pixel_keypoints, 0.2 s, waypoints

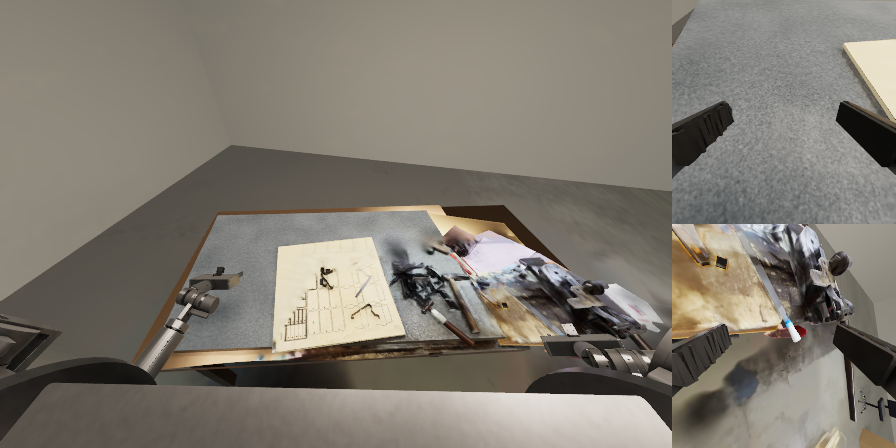R 833 404 755, 60 20 78, 79 -32 -52, 96. L -512 244 1024, 3 -2 100, 100 -1 -3, 96. Base. Camera 977, 0 -73 -68

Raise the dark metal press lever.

R758702465729689462773688460 L381585500 B500500500
